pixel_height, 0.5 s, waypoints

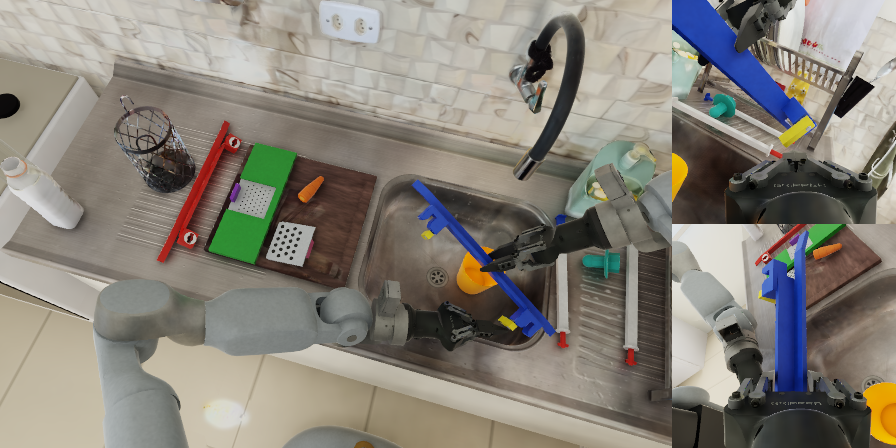R 271 748 264, -77 63 -9, 39 58 72, 38. L 308 825 158, 100 7 -6, -3 -42 -91, 0. Camera 1025, 0 91 41, 100 0 0

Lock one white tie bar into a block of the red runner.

R487262277500500500462 L498334199500501500501
